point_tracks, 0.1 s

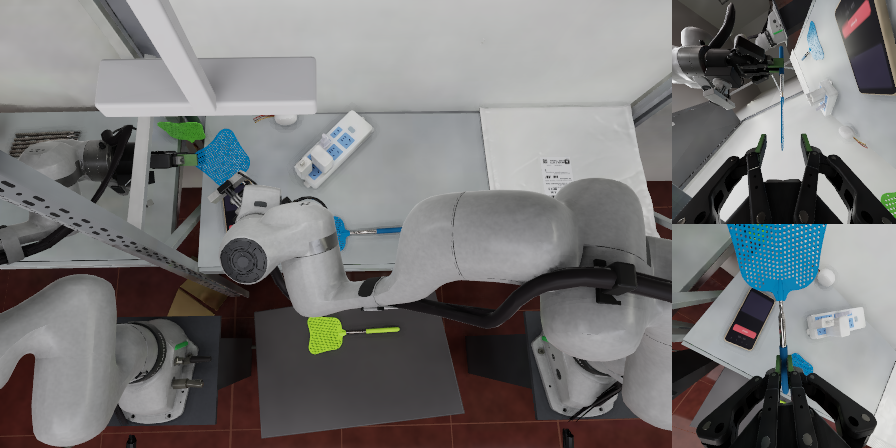R -138 -18 980, -2 -21 98, 76 -64 -12, 12. L -293 -137 968, 100 -1 0, 0 -19 98, 59. Camera 1364, 0 -25 -97
0: (264.5, 227.3, 0.862)
1: (266.1, 220.3, 0.982)
2: (277.3, 210.6, 0.978)
10: (141.0, 160.0, 0.968)
11: (202.9, 158.3, 1.006)
12: (191.9, 160.2, 0.929)

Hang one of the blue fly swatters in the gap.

0: (264.7, 227.2, 0.864)
1: (268.6, 218.5, 0.983)
2: (275.5, 212.5, 0.980)
10: (141.0, 160.0, 0.968)
11: (202.9, 158.4, 1.006)
12: (192.0, 160.1, 0.929)
